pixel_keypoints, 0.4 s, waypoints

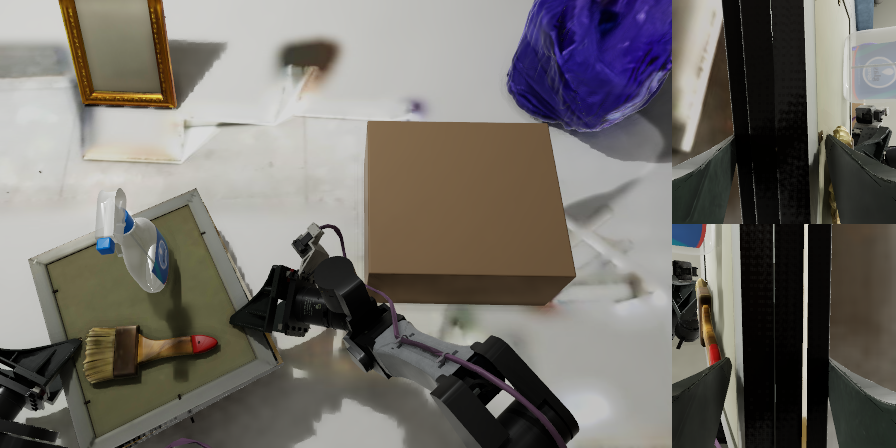R -138 151 875, -91 -9 42, 39 24 89, 69. L -417 201 853, 32 -70 64, 35 -54 -77, 65. Camera 963, 0 -44 -90

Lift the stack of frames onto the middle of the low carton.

R538597389447572385469578385 L216714401279593393278619398
